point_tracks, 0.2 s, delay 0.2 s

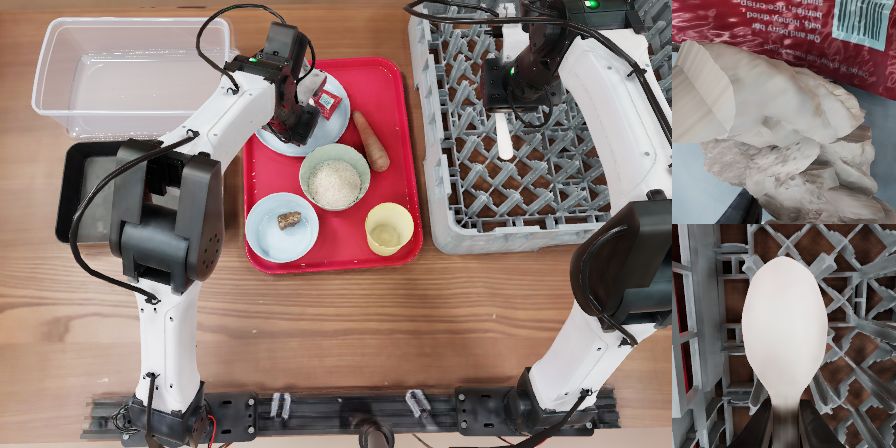R 249 -186 714, -1 5 100, 100 -3 1, 12. L -74 -174 851, 11 5 99, 89 43 -12, 30. Camera 783, 0 -30 -95
0: (532.6, 72.5, 0.595)
1: (488.7, 102.0, 0.714)
2: (509.5, 101.4, 0.715)
10: (280.2, 108.8, 0.732)
11: (307.6, 133.6, 0.848)
12: (283.4, 122.5, 0.854)

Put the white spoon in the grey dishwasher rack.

0: (519.3, 76.1, 0.646)
1: (484.9, 116.3, 0.762)
2: (497.1, 115.7, 0.762)
10: (282.8, 108.4, 0.739)
11: (302.4, 130.9, 0.856)
12: (292.7, 126.5, 0.859)
